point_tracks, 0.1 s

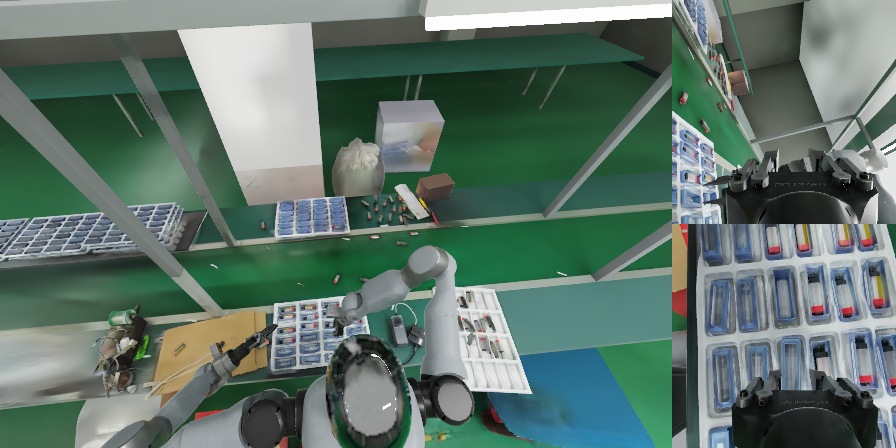R -12 494 1210, -27 61 75, 1 -77 64, 34. L -245 406 1047, 79 -56 27, 0 -44 -90, 37. Camera 1298, -3 -64 -77
0: (340.8, 322.6, 1.120)
1: (333.2, 337.3, 1.192)
2: (333.5, 325.2, 1.227)
10: (248.2, 346.5, 1.015)
11: (273.0, 325.3, 1.022)
12: (276.0, 326.6, 1.073)

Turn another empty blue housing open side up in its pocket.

0: (340.2, 323.6, 1.123)
1: (332.7, 338.2, 1.195)
2: (333.0, 326.1, 1.229)
